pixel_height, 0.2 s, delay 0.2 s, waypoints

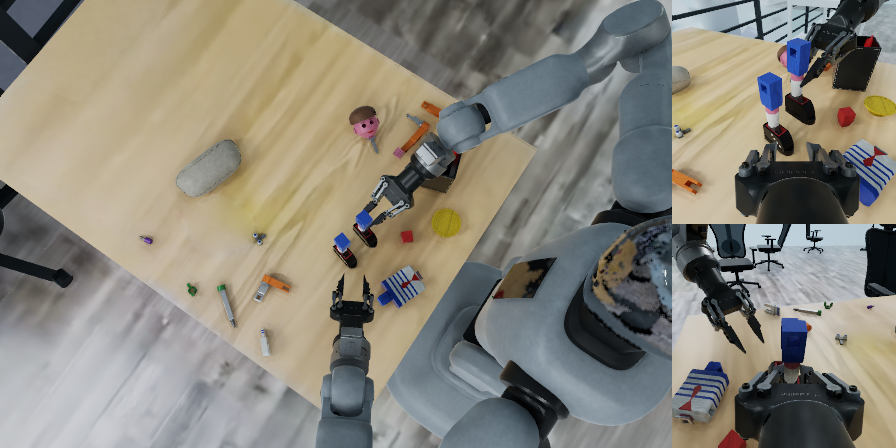R 46 1246 288, -66 51 -55, -64 -1 77, 22. L 22 1282 172, 5 58 81, 100 1 -7, 43. Camera 1356, -1 97 22, 100 1 0

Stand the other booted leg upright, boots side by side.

R364227100499499500478 L355279069499500500499
